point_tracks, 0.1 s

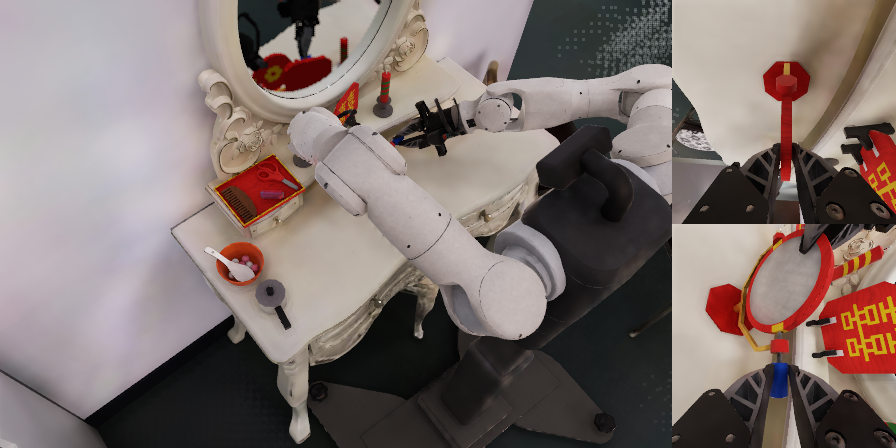R 165 -216 1437, -81 22 54, -47 -79 -39, 15. L 69 -161 1354, 41 5 91, -74 -57 37, 9. Camera 1357, 0 -52 -85
0: (444.6, 124.1, 1.372)
1: (404.2, 144.8, 1.444)
2: (398.2, 133.0, 1.430)
10: (344.9, 147.6, 1.245)
11: (360.4, 153.3, 1.359)
12: (369.5, 159.6, 1.349)

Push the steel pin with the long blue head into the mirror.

0: (442.8, 125.5, 1.369)
1: (401.1, 143.8, 1.437)
2: (397.7, 137.2, 1.429)
10: (344.8, 147.7, 1.244)
11: (361.9, 154.3, 1.356)
12: (368.2, 158.7, 1.349)
